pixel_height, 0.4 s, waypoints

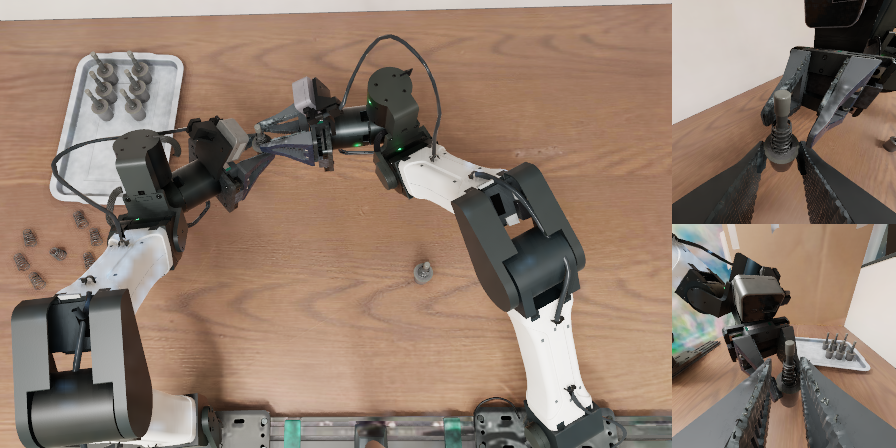R -120 709 377, -99 0 -12, -12 0 99, 31. L -137 741 375, 73 30 62, 64 1 -76, 26. Camera 895, -3 94 33, 100 3 0

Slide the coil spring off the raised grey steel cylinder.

R263136187500502500499 L259149154500500500490
